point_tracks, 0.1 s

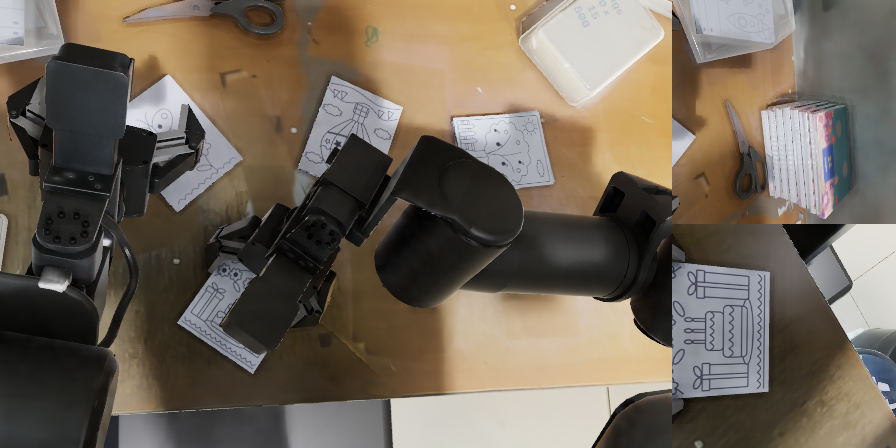R -88 73 707, -45 46 76, -80 -59 -12, 93. L -188 -112 574, -7 -70 71, 96 15 24, 107. Camera 706, 27 -17 -95
0: (299.3, 243.2, 0.615)
1: (296.1, 322.7, 0.714)
2: (209.3, 261.7, 0.700)
10: (92.9, 186.5, 0.489)
11: (192.9, 108.7, 0.589)
12: (40.8, 80.0, 0.558)

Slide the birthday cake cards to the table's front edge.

0: (303.2, 242.9, 0.616)
1: (297.6, 320.9, 0.715)
2: (214.9, 262.8, 0.702)
